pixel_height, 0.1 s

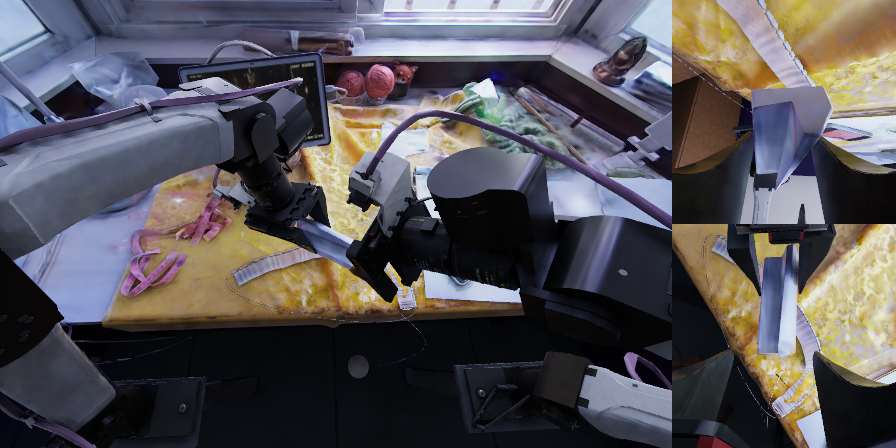R 52 374 148, -67 62 41, 52 0 85, 75. L -29 449 200, 28 94 -19, 43 5 90, 51. Camera 547, 1 90 44, 100 -2 0

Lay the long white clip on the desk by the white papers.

R363250148500505502501 L315236098500500500459
